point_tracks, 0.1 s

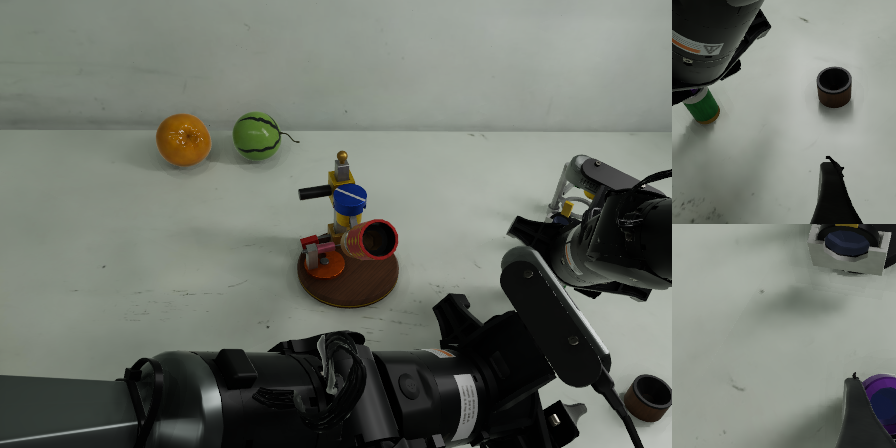R 254 45 642, 13 16 98, 86 47 -19, 23. L 162 121 427, 74 13 66, 35 76 -55, 42. Camera 527, 1 -74 -67
0: (594.0, 252.1, 0.524)
1: (542.6, 254.8, 0.646)
2: (578.0, 272.9, 0.638)
10: (454.4, 394.9, 0.348)
11: (574.0, 422.8, 0.411)
12: (528.2, 347.8, 0.444)

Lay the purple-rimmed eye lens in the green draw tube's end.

0: (594.3, 254.0, 0.522)
1: (552.6, 262.0, 0.642)
2: (569.2, 270.5, 0.638)
10: (454.5, 394.9, 0.348)
11: (574.1, 422.7, 0.410)
12: (528.5, 347.9, 0.444)
